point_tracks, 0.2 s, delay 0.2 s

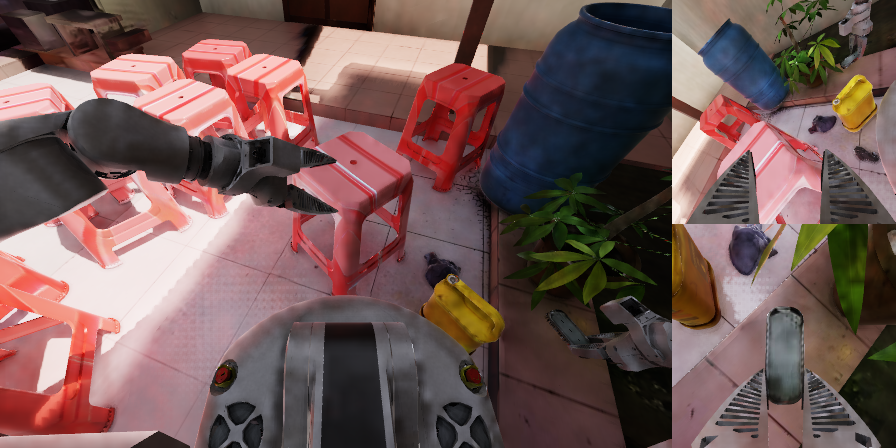R 632 309 693, 5 40 92, 92 -38 11, 47. L -12 -75 535, 69 4 72, 3 100 -9, 90. Base. Head 0 50. Camera 881, 0 -64 -77
0: (627.2, 345.3, 0.583)
1: (572.8, 350.4, 0.689)
2: (594.0, 339.2, 0.696)
10: (278.6, 175.6, 0.449)
11: (330.5, 213.5, 0.531)
12: (329.0, 159.0, 0.540)
base: (0.000, 0.000, 0.000)
head: (0.000, 0.879)

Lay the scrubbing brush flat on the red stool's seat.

0: (617.3, 340.3, 0.529)
1: (568.1, 338.5, 0.641)
2: (574.9, 333.1, 0.643)
10: (284.3, 180.7, 0.450)
11: (334.3, 217.6, 0.534)
12: (333.2, 163.2, 0.542)
